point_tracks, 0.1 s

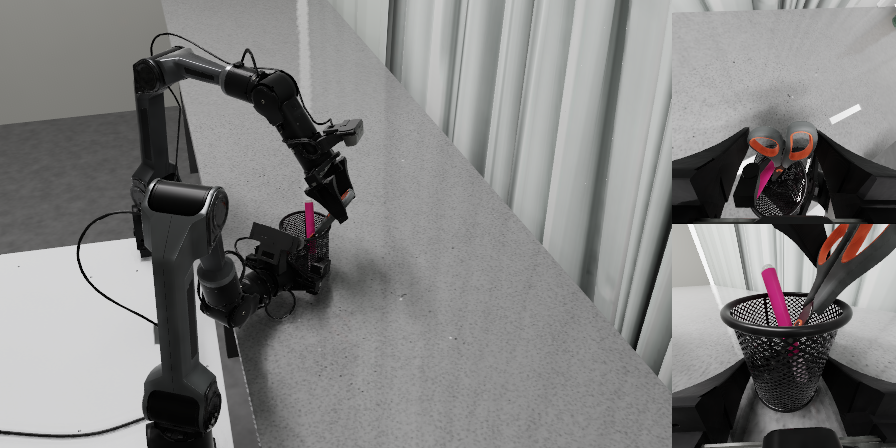R -58 62 1324, 49 -28 82, 86 28 -42, 83. L 13 -38 1262, 51 83 22, -20 37 -91, 77. Camera 808, 0 -84 -55
0: (266.1, 281.8, 1.225)
1: (280.1, 250.0, 1.345)
2: (328.4, 267.4, 1.303)
10: (306.8, 142.1, 1.235)
11: (337.8, 211.6, 1.218)
12: (348.4, 192.4, 1.306)

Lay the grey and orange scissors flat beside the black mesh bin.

0: (266.1, 281.8, 1.225)
1: (289.5, 253.4, 1.337)
2: (318.6, 263.8, 1.311)
10: (306.8, 135.8, 1.231)
11: (340.9, 200.8, 1.231)
12: (347.0, 190.3, 1.282)
